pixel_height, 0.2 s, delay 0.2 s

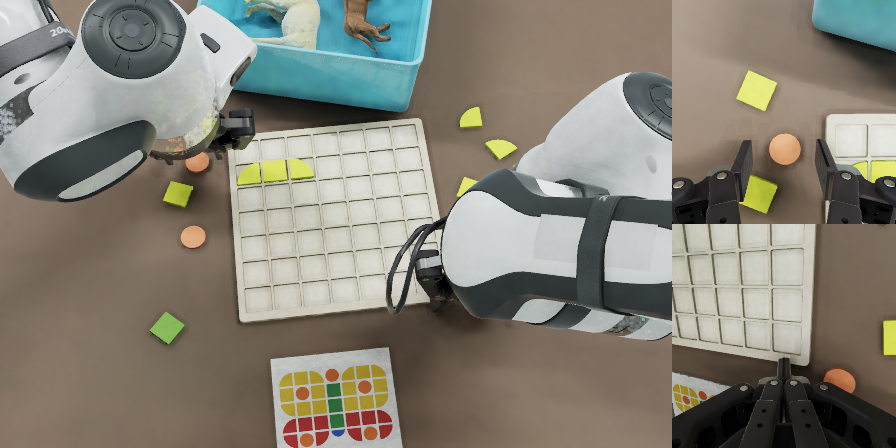R 102 841 349, -36 93 -1, 93 36 11, 0. L -150 833 514, -3 95 30, 99 0 11, 50. Camera 860, 0 89 46, 100 0 0

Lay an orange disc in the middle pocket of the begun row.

R438303009498500500500 L195156017500500500499
